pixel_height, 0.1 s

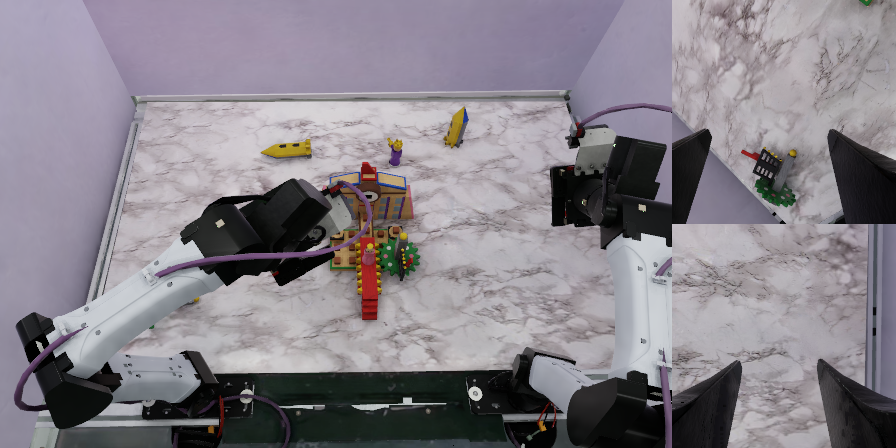R 422 720 451, 11 70 70, 98 -17 2, 56. L -96 711 383, 14 77 62, 49 49 -72, 85. Camera 944, 0 87 50, 100 0 0

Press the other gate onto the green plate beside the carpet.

R572206224500500500501 L257243209491508522501
